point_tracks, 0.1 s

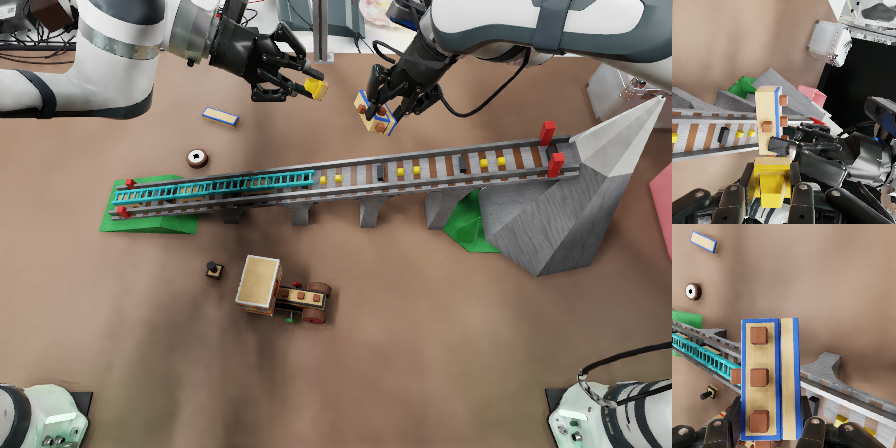R 85 -198 734, -44 46 77, 89 10 45, 48. L -41 -241 685, 88 27 38, 46 -65 -60, 31. Camera 847, 3 -45 -89
0: (421.6, 66.4, 0.642)
1: (366.6, 112.3, 0.719)
2: (397.4, 120.3, 0.749)
10: (244.1, 53.3, 0.640)
11: (318.4, 70.6, 0.670)
12: (305.9, 96.1, 0.700)

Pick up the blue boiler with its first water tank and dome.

0: (421.6, 66.4, 0.642)
1: (376.0, 114.7, 0.728)
2: (388.5, 118.0, 0.741)
10: (244.6, 52.4, 0.640)
11: (314.9, 77.6, 0.680)
12: (310.0, 87.7, 0.692)
